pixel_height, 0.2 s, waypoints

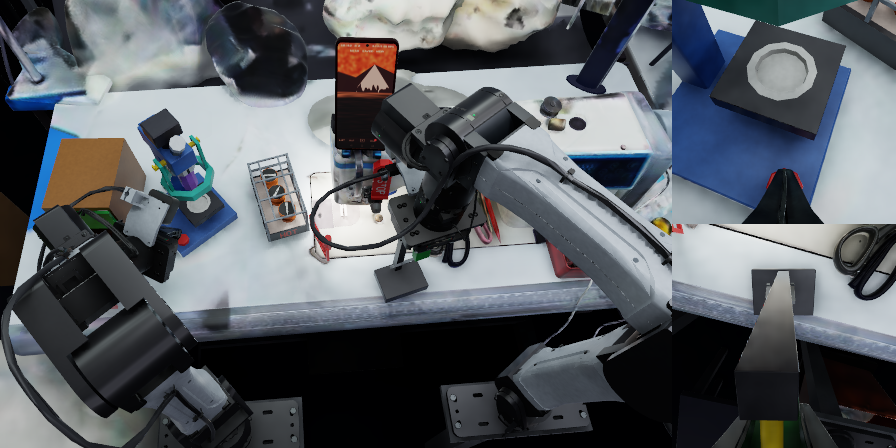R 117 621 308, -3 100 4, 94 2 33, 21. L -267 769 393, 34 64 68, 90 0 -45, 0. Camera 826, 0 88 47, 100 0 0

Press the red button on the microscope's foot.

R428247205499500500479 L174235058500500500500
